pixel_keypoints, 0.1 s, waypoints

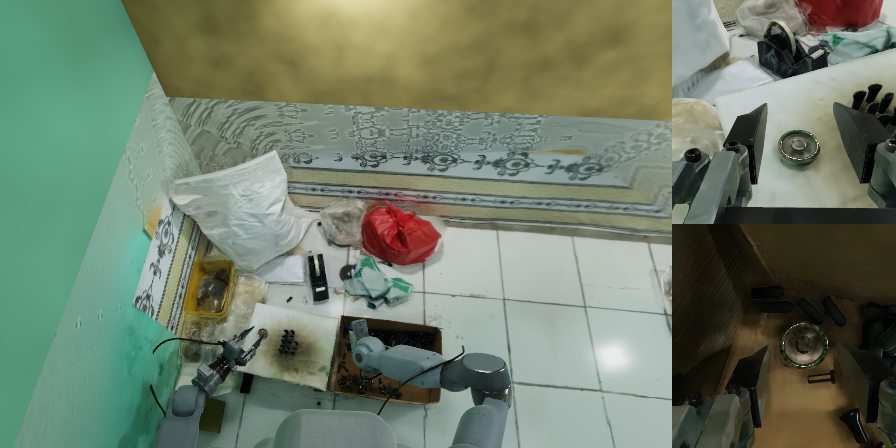R 72 419 1534, -8 14 99, 98 -19 11, 45. L -259 358 1398, 56 -51 66, 81 51 -29, 44. Camera 1568, 0 -49 -87

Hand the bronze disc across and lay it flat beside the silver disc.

R524679507517673508523671504 L396701500430671499414652501
